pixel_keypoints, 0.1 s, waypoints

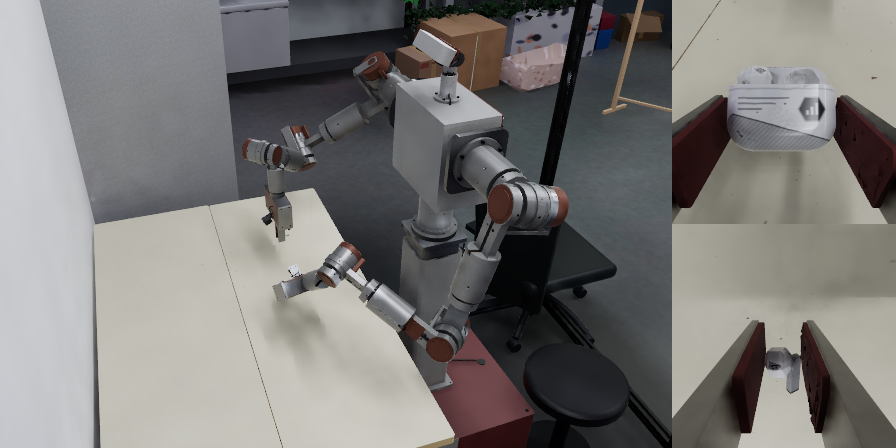R -179 38 2108, 1 82 57, -36 -53 77, 18. L -132 181 1890, -38 17 91, 86 -29 42, 53. Camera 1290, 0 -83 -56

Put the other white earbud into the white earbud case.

R443466496446516498443510495 L469586501460588497451593506
